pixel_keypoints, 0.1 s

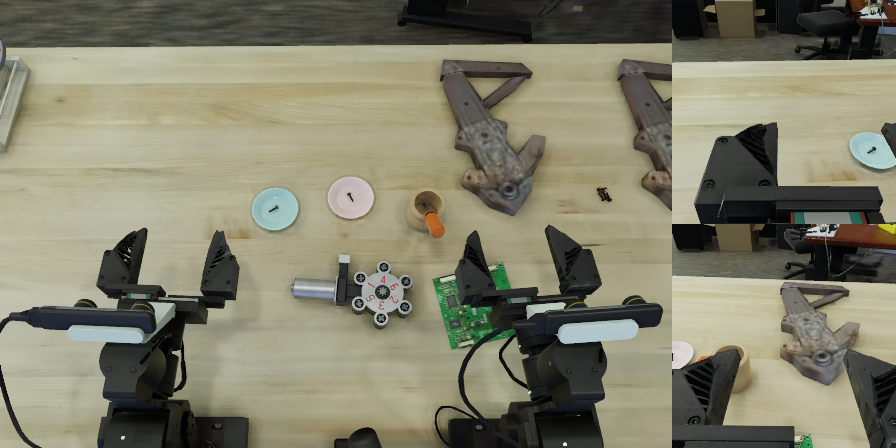R 248 16 788, -8 -89 45, 100 -8 1, 93. L -221 19 787, 4 -90 44, 100 4 -1, 93. Camera 893, -1 -38 -93

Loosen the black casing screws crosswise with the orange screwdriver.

R696640497647520498704514499 L327644496375523501313517498
